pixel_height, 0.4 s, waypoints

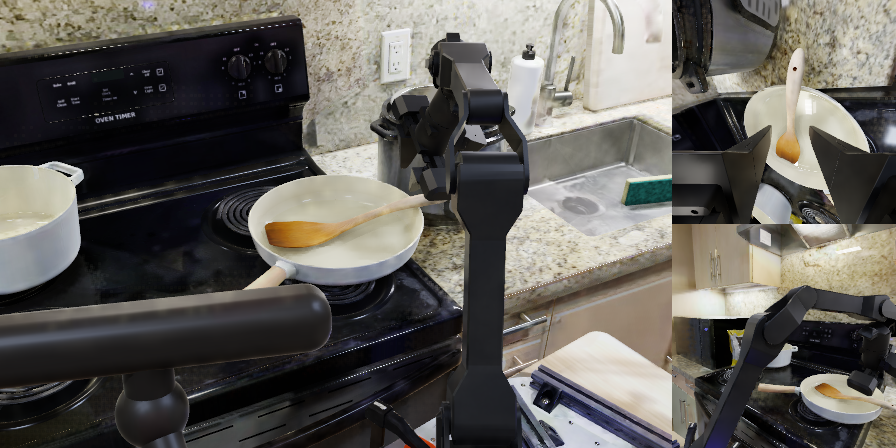R 118 547 1032, -28 88 38, 25 45 -86, 42. Camera 741, 0 53 85, 100 0 0

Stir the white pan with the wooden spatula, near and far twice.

R411170204500499499499
